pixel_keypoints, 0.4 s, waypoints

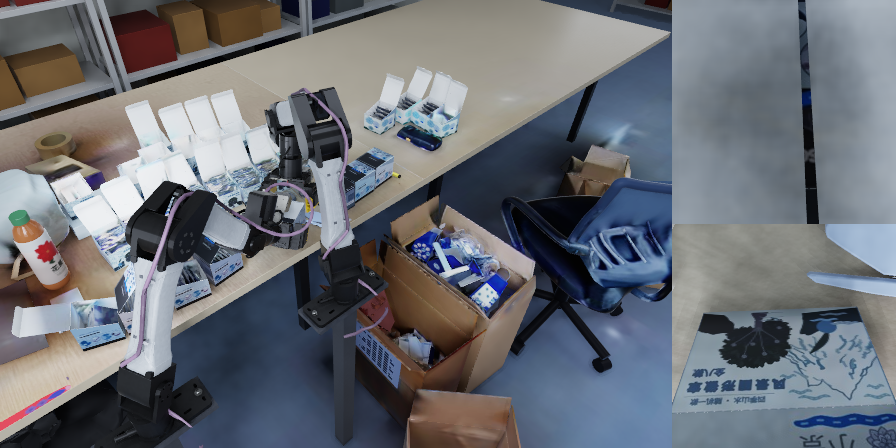R -119 -50 1209, -5 90 43, 96 16 -23, 94. L -138 13 1197, 24 -9 97, 96 17 -22, 94. Camera 836, -1 -75 -66

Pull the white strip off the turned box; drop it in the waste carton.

R455405495433466496476477496 L430517502469515502428503501
